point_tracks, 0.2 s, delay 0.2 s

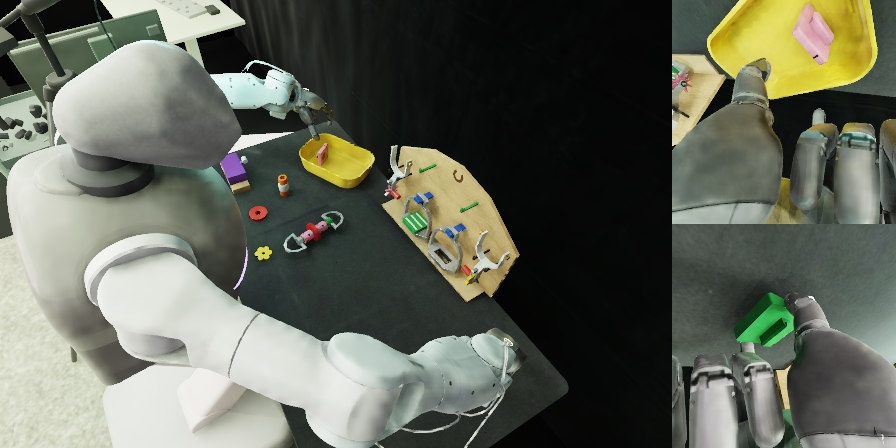R 339 311 904, -2 57 82, -96 22 -18, 58, tips -56 -63 202, -54 -134 201, -27 -79 96, -7 -82 91, 12 -87 82. L -52 -310 1273, 18 69 70, 42 -70 58, 73, tips -60 54 197, -60 141 197, -26 79 97, -7 82 92, 11 86 82. Camera 926, 0 -63 -78
0: (498.9, 339.7, 0.806)
1: (494.8, 351.7, 0.911)
2: (465.2, 360.9, 0.897)
3: (-0.056, -0.063, 0.202)
4: (-0.054, -0.134, 0.201)
5: (-0.027, -0.079, 0.096)
6: (-0.007, -0.082, 0.091)
7: (0.012, -0.087, 0.082)
10: (312.3, 97.1, 1.189)
11: (326.4, 122.9, 1.300)
12: (314.0, 138.5, 1.246)
13: (-0.060, 0.054, 0.197)
14: (-0.060, 0.141, 0.197)
15: (-0.026, 0.079, 0.097)
16: (-0.007, 0.082, 0.092)
17: (0.011, 0.086, 0.082)

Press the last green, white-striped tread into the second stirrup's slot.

0: (492.4, 320.6, 0.818)
1: (489.4, 350.1, 0.897)
2: (476.2, 354.3, 0.891)
10: (312.3, 97.1, 1.189)
11: (326.5, 122.7, 1.301)
12: (313.8, 138.6, 1.246)
